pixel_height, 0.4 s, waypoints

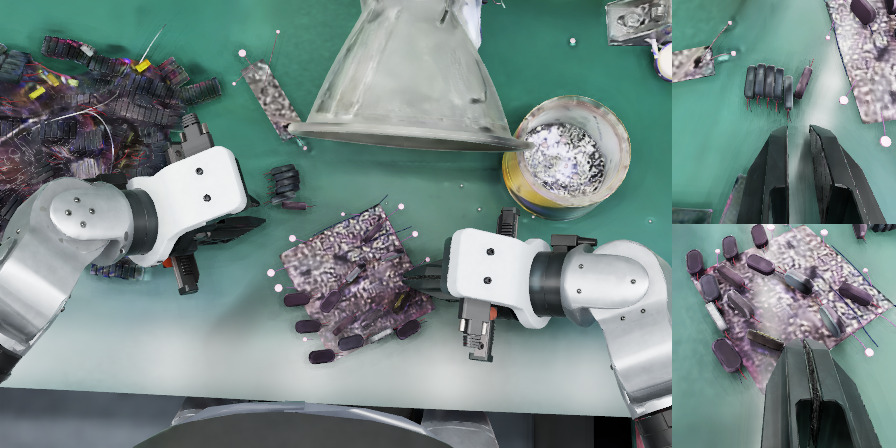R 65 699 95, -82 56 11, 13 -1 99, 0. L -68 696 152, 69 70 21, 30 -1 -95, 11. Camera 711, 0 98 20, 100 0 0

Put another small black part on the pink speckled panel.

R417283009499501498500 L266201014501498501499
